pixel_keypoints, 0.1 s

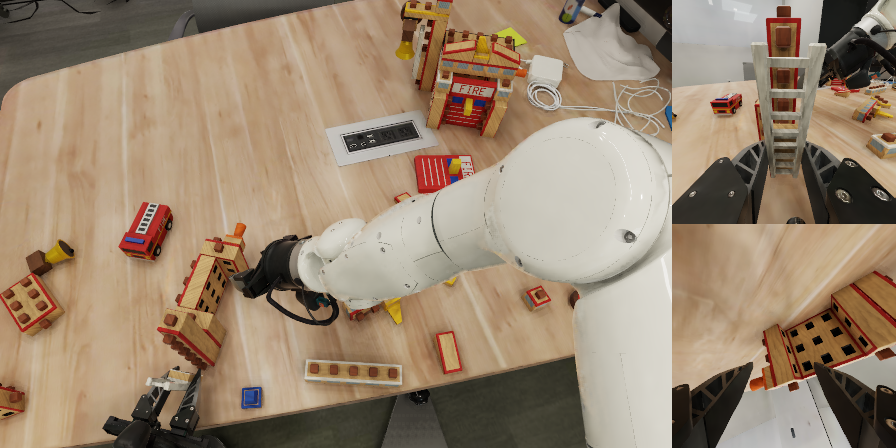R -148 66 720, -68 8 72, -60 51 -62, 71. L -231 236 642, 21 -67 71, 98 18 -11, 31. Camera 744, 0 -51 -86

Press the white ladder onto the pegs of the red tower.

R458545536430525527402586530 L310851500358731503345726497
